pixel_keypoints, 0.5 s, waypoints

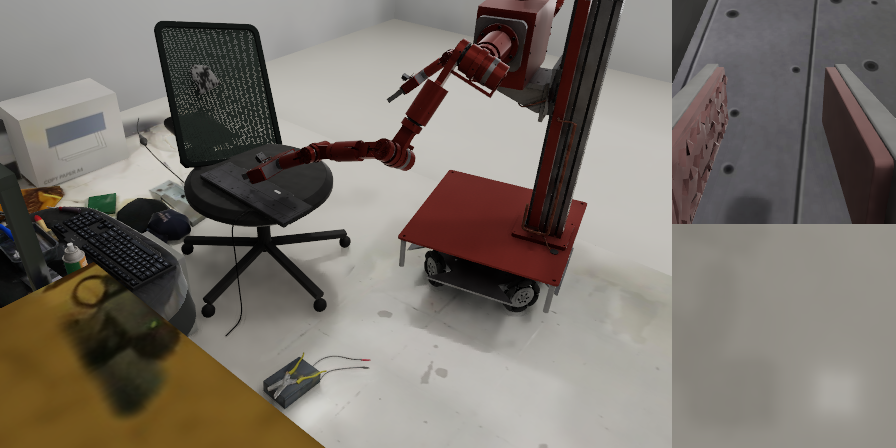R 260 -566 2607, -66 37 66, 47 -48 74, 94. L -292 -168 1992, -69 13 72, 60 -46 66, 31. Base. Head 27 50. Camera 1497, 0 -83 -56

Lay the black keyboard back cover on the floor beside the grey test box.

R578295504553321504563309504 L436424506419431504411438508 B500500501 E500500
